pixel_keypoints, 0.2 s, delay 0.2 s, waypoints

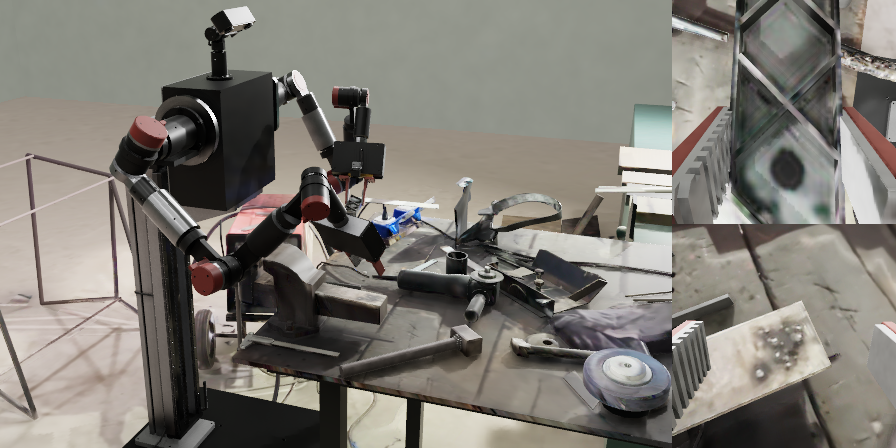R 70 91 1704, 39 61 69, 74 25 -63, 62. L 52 -64 2101, -10 98 -17, -98 -7 16, 37. Camera 847, 0 -94 -34

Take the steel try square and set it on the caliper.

R494491507498532508528545512 L517398474509464473516464475
